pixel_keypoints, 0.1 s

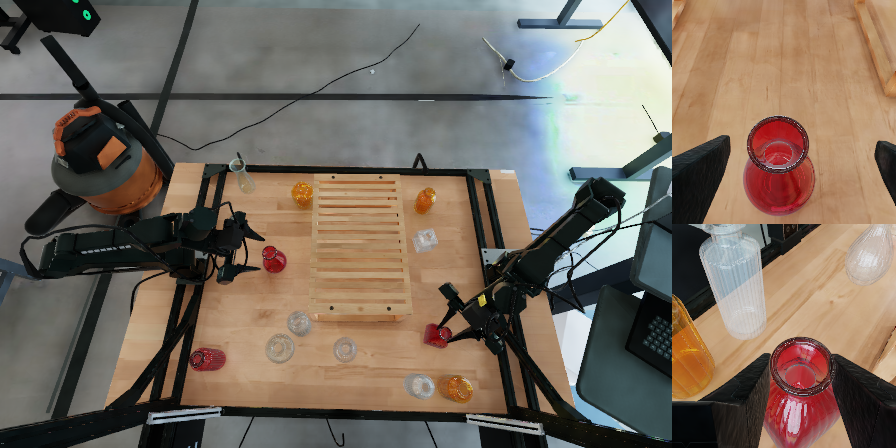R 273 271 768, -70 66 26, -58 -74 34, 33. L -210 80 834, 81 28 52, -4 91 -42, 79. Camera 927, 0 -42 -91

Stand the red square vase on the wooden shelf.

R648619500614671504604653497 L375525503417571502422515506
